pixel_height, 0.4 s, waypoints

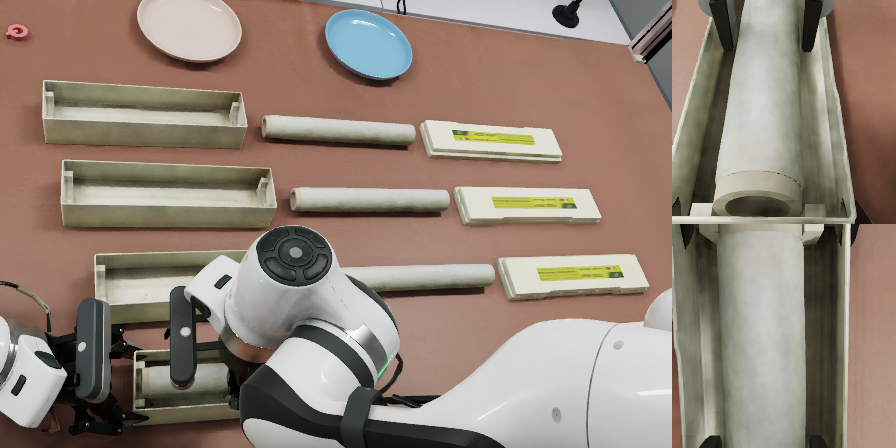R 127 837 281, 1 100 0, -16 0 99, 47. L 14 867 263, 75 64 12, 16 0 -99, 81. Camera 892, 27 80 53, 95 -32 0

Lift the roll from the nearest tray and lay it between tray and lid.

R230376050500500500501 L142387026500500500459
